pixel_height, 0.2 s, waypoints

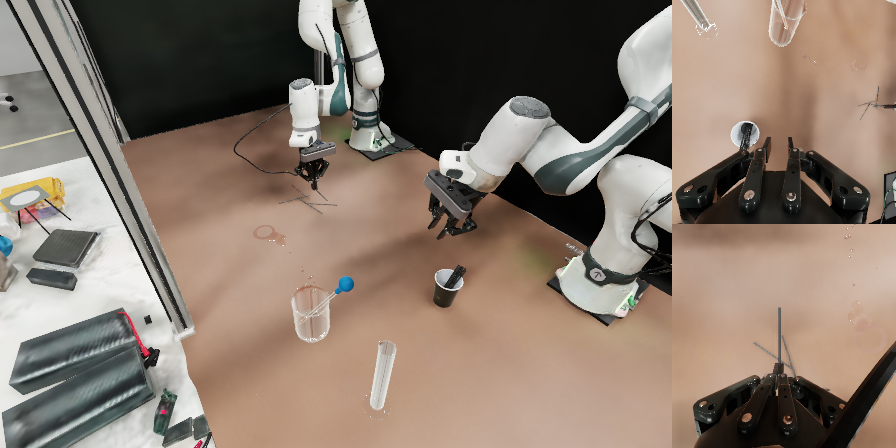R -79 705 1036, 8 99 -13, -88 1 -47, 3. L 252 574 649, -26 95 14, -52 -27 81, 30. Camera 789, 0 65 76, 100 0 0

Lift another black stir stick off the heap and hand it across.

R320185102495499496498 L429222224509501504499
